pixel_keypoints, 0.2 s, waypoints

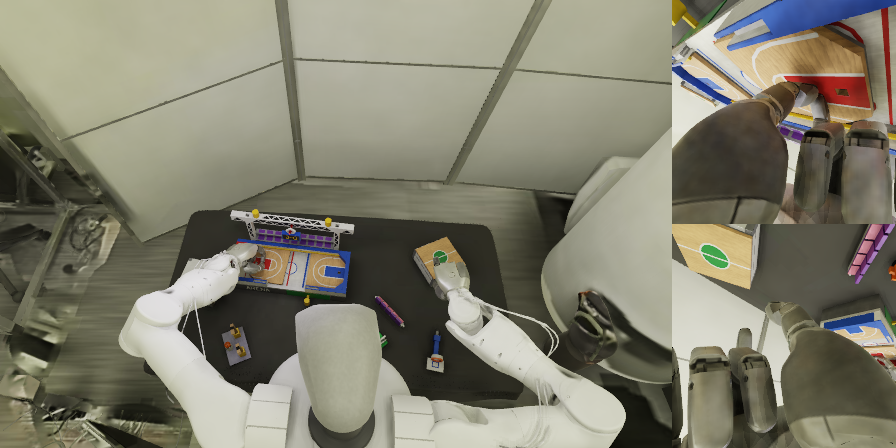R 312 152 1219, 7 6 100, -16 99 -5, 27, tips -49 -72 197, -46 -106 197, -28 -73 99, -8 -77 94, 10 -84 84. L -251 135 1396, 40 40 83, -18 -85 50, 0, tips -41 90 185, -42 95 185, -28 77 99, -7 79 94, 11 85 83. Camera 1320, 2 -54 -84

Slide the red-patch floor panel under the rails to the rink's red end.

R610579500603561500600588500t500499500i500500500r500500500 L406541502425555502426562502t500500500i500500500m500500500r500500500
